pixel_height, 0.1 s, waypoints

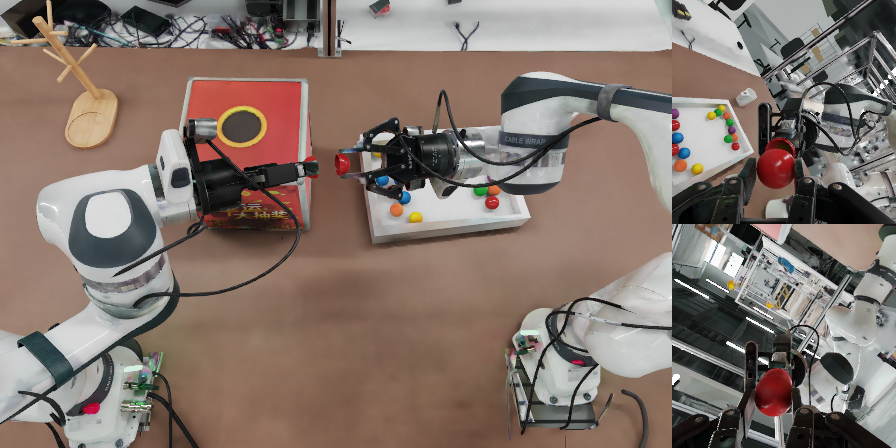R 30 566 342, -97 -13 -18, 9 53 -84, 33. L -37 553 323, 89 25 37, 41 -81 -43, 35. Camera 1027, 2 92 38, 100 -2 0

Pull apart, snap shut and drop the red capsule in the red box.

R356165466499501500467 L300173478500498500466
